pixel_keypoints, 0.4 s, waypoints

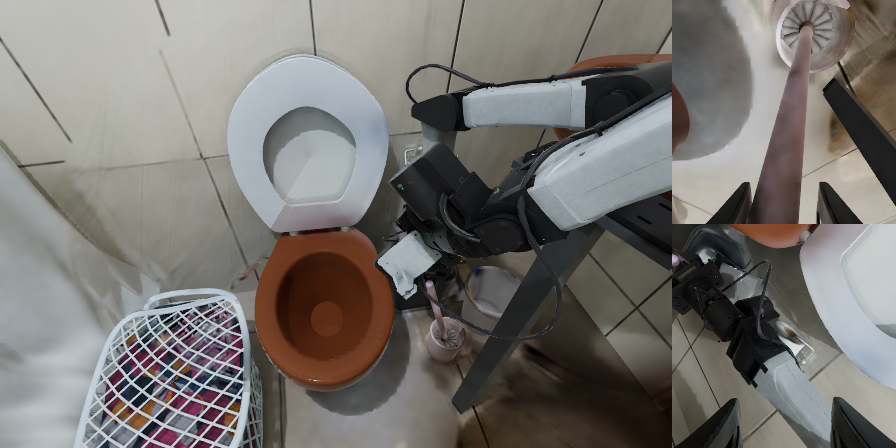R 138 3 565, -4 -3 100, -74 -67 -5, 45. L 253 163 923, 12 84 53, 90 14 -42, 33. Camera 1122, -4 -69 -72

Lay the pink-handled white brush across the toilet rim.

R612508500598521500571485500 L601534501610590502593586500
